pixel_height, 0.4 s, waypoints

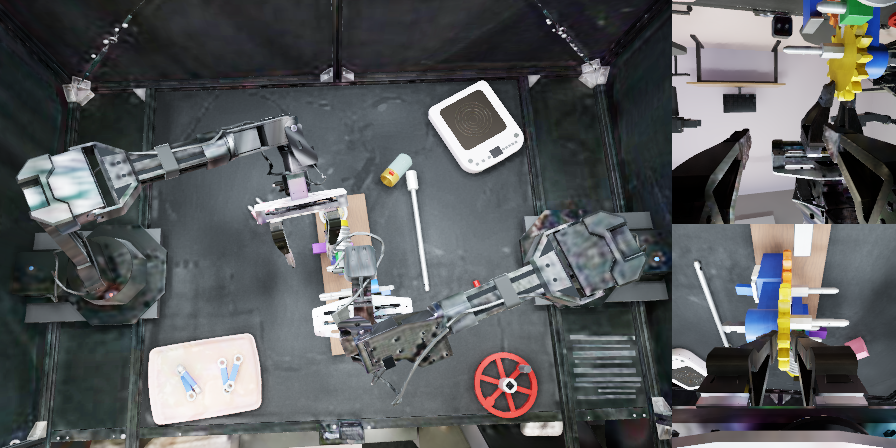R 39 865 76, -1 92 38, -99 4 -11, 10. L -42 825 147, 17 45 -87, 98 5 22, 54. Camera 1053, 0 97 23, 100 0 0

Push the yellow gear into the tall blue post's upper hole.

R360299188499500499519 L311254228500500500501
